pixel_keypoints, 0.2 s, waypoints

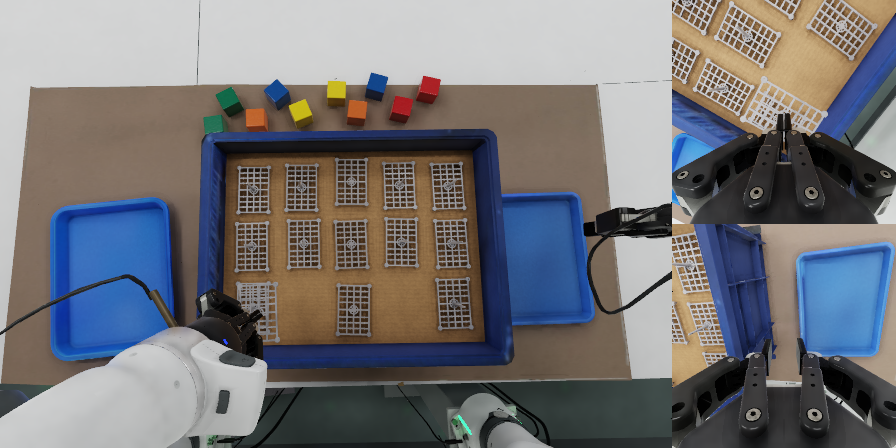R 407 9 502, -17 14 98, 98 8 16, 30. L -126 142 492, 15 -2 99, 54 84 -7, 4. Camera 868, 0 -12 -99

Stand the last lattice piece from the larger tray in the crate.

R858486490747504489776508493 L432664580463636560457621560
